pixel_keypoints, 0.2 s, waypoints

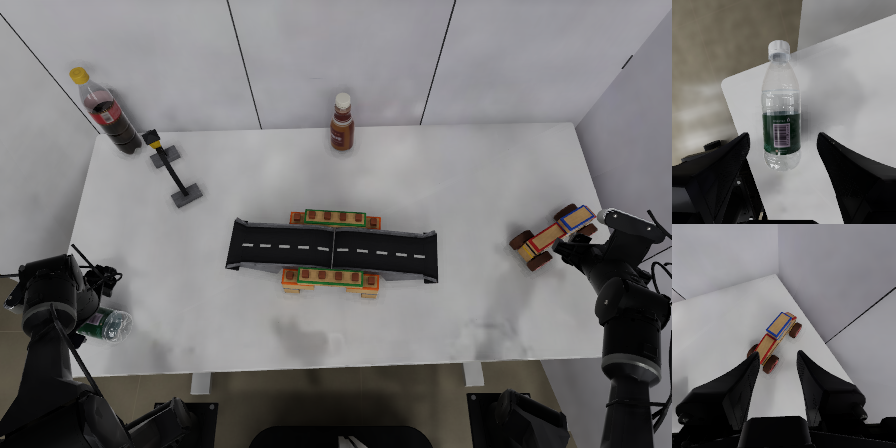R 443 37 729, 29 -31 90, 91 37 -17, 47. L -458 169 778, -25 43 87, 26 -83 49, 82. Camera 852, 0 -43 -90

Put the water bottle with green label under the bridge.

R772575500730520501772544500 L235612498269596499238679498
